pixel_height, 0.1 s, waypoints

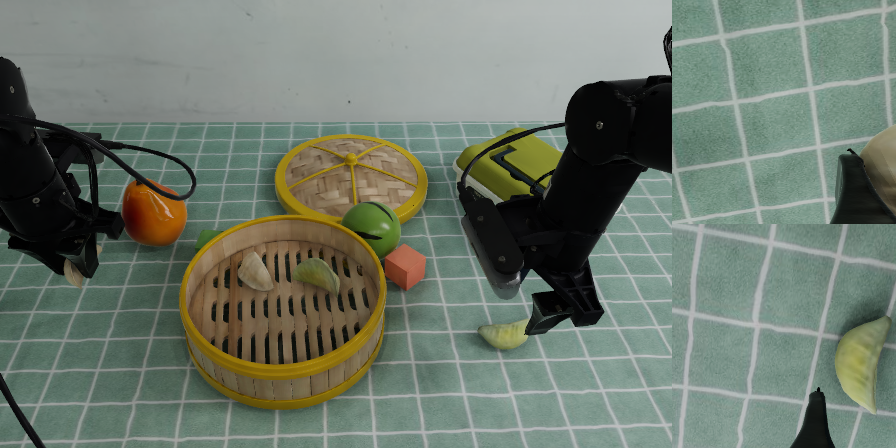R 192 439 370, -9 99 5, -20 -7 98, 55. L -276 439 422, 3 99 12, 99 -1 -14, 24. Camera 510, 0 67 74, 100 -1 0

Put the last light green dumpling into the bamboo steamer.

R531304071500496502501 L072257080500499502487
